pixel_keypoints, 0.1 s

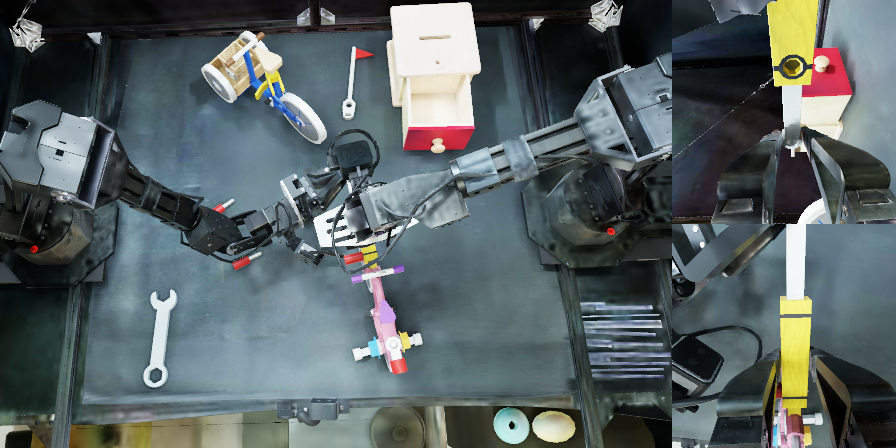R 45 13 837, -3 11 99, 97 -24 6, 21. L 16 -87 872, 88 -47 11, 2 27 96, 16. Camera 914, -1 -30 -95

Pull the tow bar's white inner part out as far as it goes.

R535502499522516500534512499 L443459503506412496506406514
